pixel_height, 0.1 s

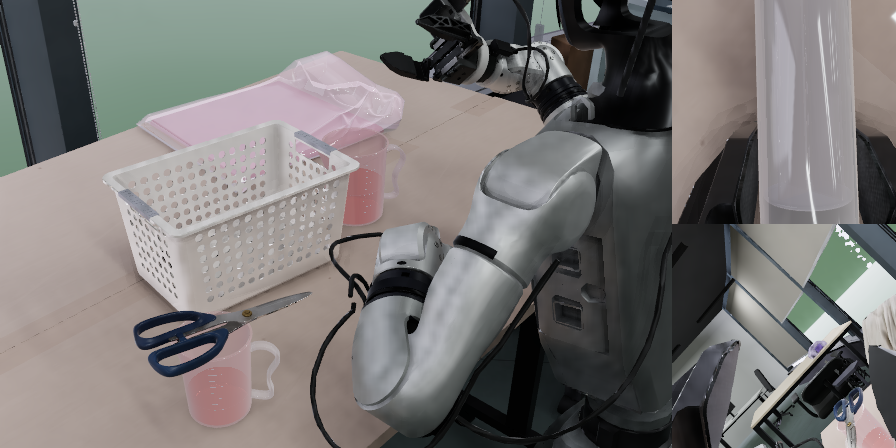R 83 312 922, -82 -37 -44, -54 76 36, 65. L 95 584 733, 2 83 56, 100 -2 0, 37. Camera 602, 0 52 85, 100 0 0

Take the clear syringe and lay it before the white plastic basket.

R406042290500500500501 L412323018500498502463
